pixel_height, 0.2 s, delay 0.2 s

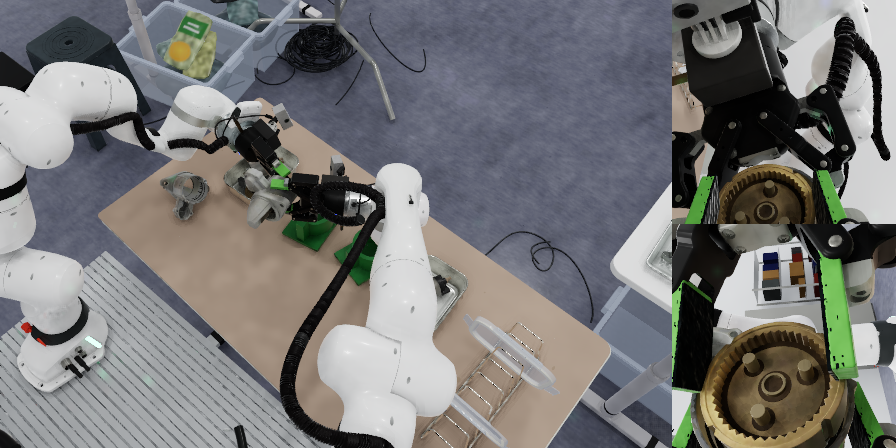R -141 1075 785, -100 -4 8, -5 100 -5, 77. L -110 1073 828, 64 -1 -77, -18 -97 -14, 59. Camera 1303, 0 83 55, 100 0 0

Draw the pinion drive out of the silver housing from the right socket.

R274197222510501494460 L288180230514500492500
